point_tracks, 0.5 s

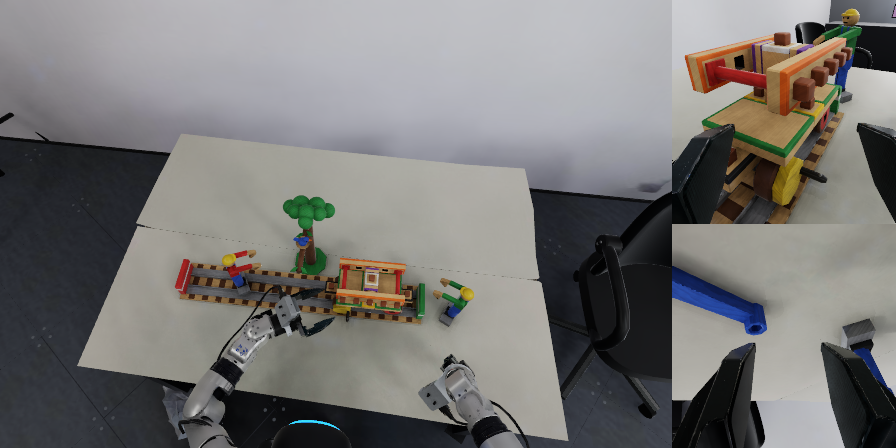R 281 333 978, 23 6 97, -63 -76 20, 36. L -28 191 985, 92 -33 22, 40 80 -46, 70. Camera 1073, 1 -49 -87
0: (459.1, 382.6, 0.861)
1: (464.6, 376.9, 0.972)
2: (448.1, 357.0, 0.983)
10: (275.8, 325.2, 0.959)
11: (331.8, 322.7, 0.965)
12: (317.0, 288.9, 1.006)

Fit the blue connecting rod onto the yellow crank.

0: (457.4, 377.5, 0.879)
1: (470.8, 377.4, 0.980)
2: (453.5, 358.3, 0.999)
10: (275.7, 325.2, 0.959)
11: (331.7, 322.7, 0.965)
12: (316.9, 288.9, 1.006)
